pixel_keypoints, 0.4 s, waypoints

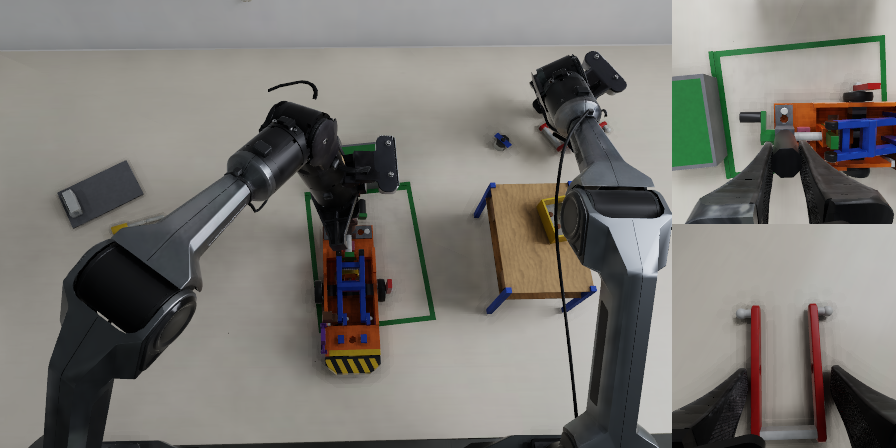R 409 -169 991, 43 14 89, 49 79 -37, 70. L 19 -17 828, 26 38 89, 4 91 -41, 22. Camera 850, 0 -41 -91

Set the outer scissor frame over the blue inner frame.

R728314482716318485751378483 L490426500513492505512473495
